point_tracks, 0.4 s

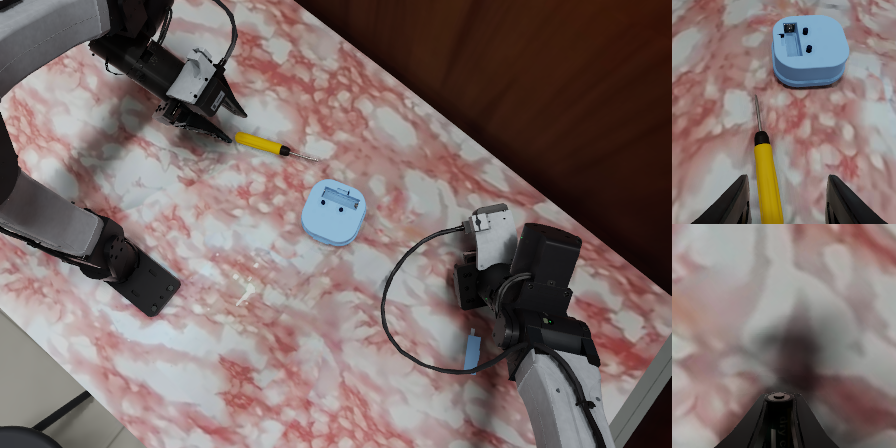R 205 51 721, -9 -29 95, 98 -21 3, 13. L -150 -144 684, 69 47 54, -46 87 -17, 40. Camera 757, 0 -17 -99
0: (506.8, 292.4, 0.606)
1: (461.8, 260.3, 0.720)
2: (483.1, 255.7, 0.721)
10: (155.0, 68.6, 0.619)
11: (220.0, 141.1, 0.679)
12: (241.1, 105.7, 0.689)

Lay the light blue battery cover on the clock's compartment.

0: (504.6, 299.7, 0.625)
1: (457.7, 272.2, 0.740)
2: (486.5, 266.7, 0.742)
10: (154.9, 68.5, 0.619)
11: (219.8, 141.1, 0.679)
12: (241.1, 105.5, 0.690)
